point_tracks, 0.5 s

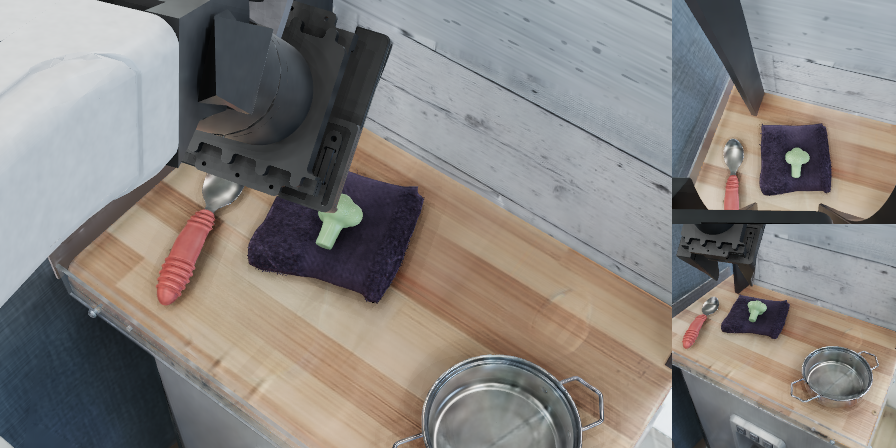R -31 -27 599, 24 1 97, 92 32 -23, 53. Camera 588, 0 -58 -81
0: (214.0, 166.9, 0.483)
1: (231.9, 161.4, 0.608)
2: (339.5, 198.5, 0.591)

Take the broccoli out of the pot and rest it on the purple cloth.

done
